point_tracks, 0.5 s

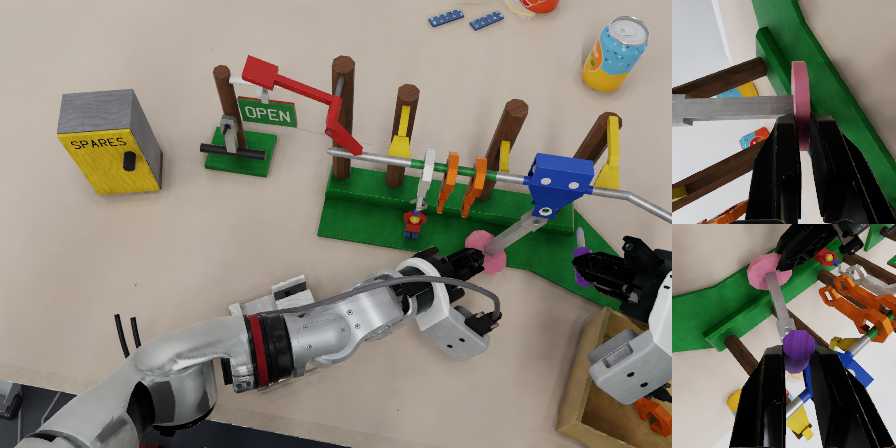R 230 41 534, -41 -20 89, -73 -51 -45, 14. L 158 40 668, 74 -26 62, -46 47 75, 7. Camera 662, 0 -46 -89
0: (718.7, 312.7, 0.427)
1: (598.0, 277.7, 0.542)
2: (577.8, 260.1, 0.526)
10: (403.7, 294.4, 0.594)
11: (467.2, 263.9, 0.678)
12: (482.1, 253.8, 0.658)

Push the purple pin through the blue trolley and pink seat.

0: (718.4, 312.7, 0.427)
1: (593.5, 274.0, 0.539)
2: (581.7, 263.6, 0.529)
10: (404.7, 293.7, 0.591)
11: (471.1, 262.9, 0.672)
12: (482.4, 255.4, 0.657)
